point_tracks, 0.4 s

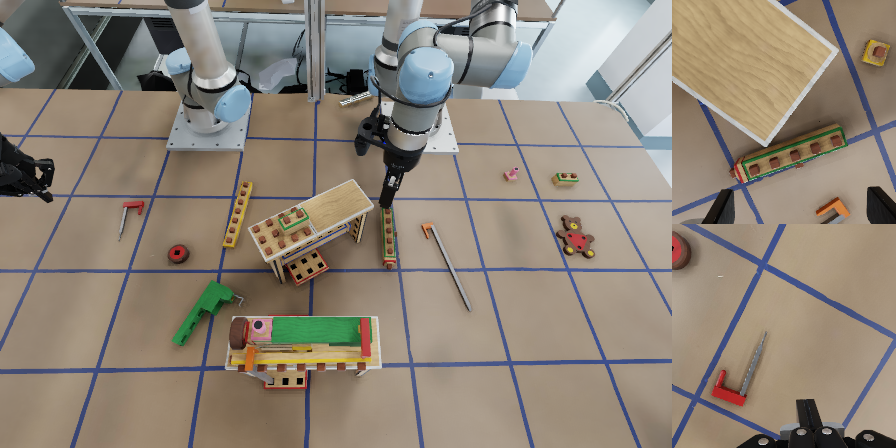R -644 -62 698, -5 50 87, -86 43 -29, 0. L 126 -75 737, -4 50 86, 36 -80 48, 88. Camera 809, 4 -50 -87
0: (-1.7, 159.5, 0.594)
1: (51.2, 194.2, 0.701)
2: (41.1, 197.8, 0.695)
10: (400.9, 157.1, 0.633)
11: (396.1, 175.5, 0.763)
12: (383.3, 210.0, 0.711)

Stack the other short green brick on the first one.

0: (-1.9, 159.5, 0.594)
1: (51.1, 194.2, 0.700)
2: (41.0, 197.8, 0.695)
10: (415.6, 155.1, 0.644)
11: (406.0, 173.2, 0.774)
12: (398.8, 208.2, 0.721)
